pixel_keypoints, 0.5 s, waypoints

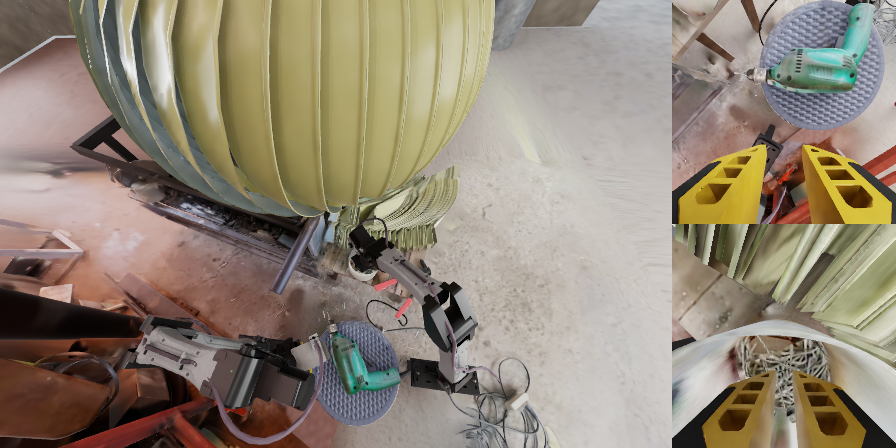R 109 150 869, -5 29 95, 87 -45 19, 13. L -85 357 578, 34 34 88, 42 78 -47, 30. Camera 887, -6 -49 -87

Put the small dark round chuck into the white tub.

R547541355530545378541536381 L442716500472718497465683503
